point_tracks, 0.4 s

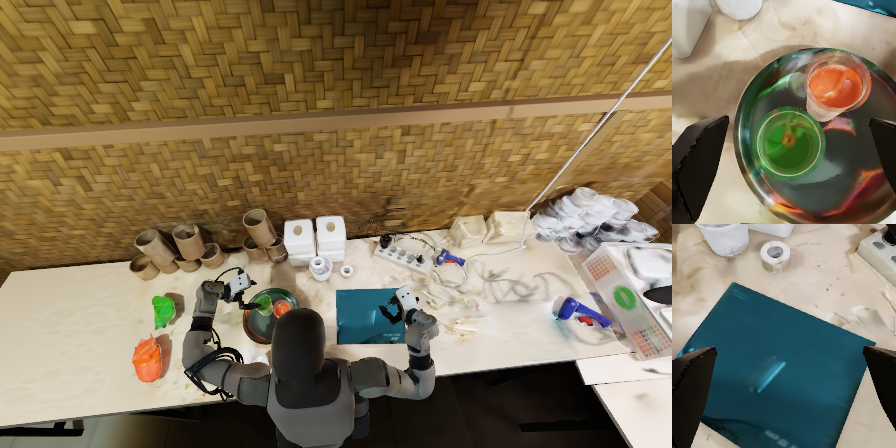R 188 263 928, -42 -16 90, 87 -35 34, 82. L -283 250 968, 69 24 68, 32 74 -59, 81. Camera 1088, -1 -62 -79
0: (415.4, 318.0, 0.820)
1: (379.2, 308.3, 0.910)
2: (403.3, 295.0, 0.945)
10: (223.2, 292.1, 0.887)
11: (258.3, 307.6, 0.939)
12: (254.0, 282.2, 0.998)

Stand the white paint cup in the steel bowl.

0: (415.4, 317.9, 0.820)
1: (379.2, 308.3, 0.910)
2: (403.3, 294.9, 0.945)
10: (227.5, 296.7, 0.896)
11: (262.5, 313.0, 0.939)
12: (259.5, 287.0, 1.002)
